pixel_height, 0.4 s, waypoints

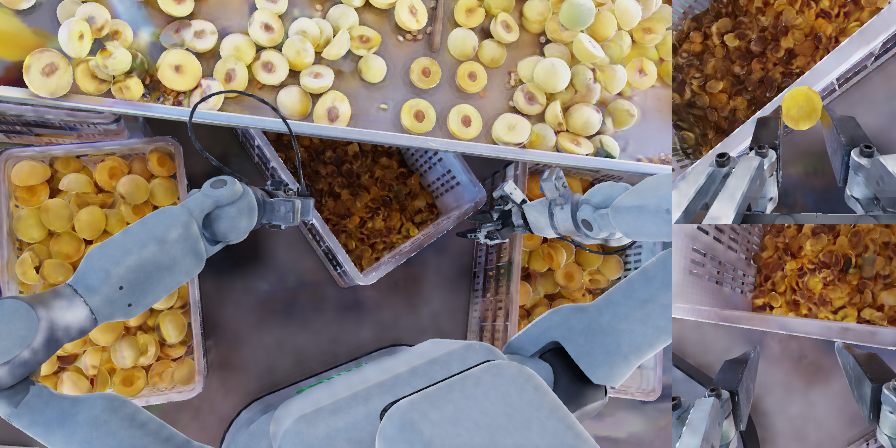R 453 1137 198, -54 84 2, 63 39 67, 52. L 101 1144 240, 45 86 24, -2 27 -96, 25. Camera 1455, 15 97 17, 99 -16 0

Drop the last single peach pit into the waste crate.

R466227318500500500501 L342206289497499486475
